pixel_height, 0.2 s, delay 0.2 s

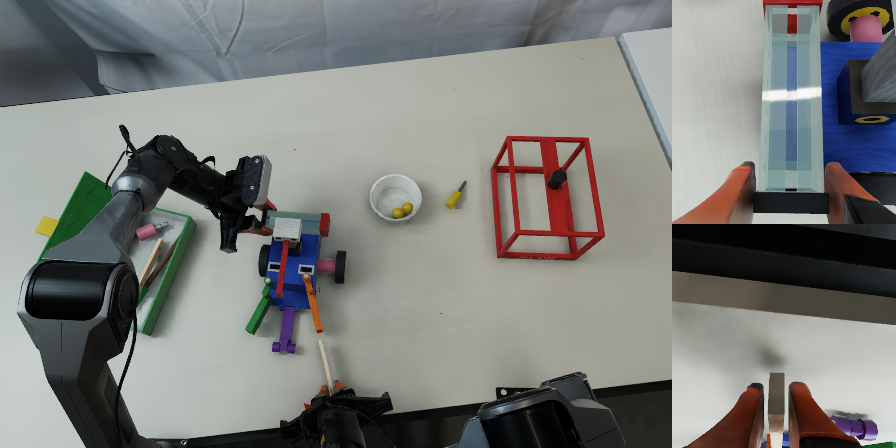R -37 842 65, -14 83 55, -97 0 -24, 6. L -148 793 343, 56 82 -6, -10 0 -99, 31. Camera 867, -3 92 39, 100 4 0

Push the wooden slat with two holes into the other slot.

R334393026500501500494 L267220073500500500469
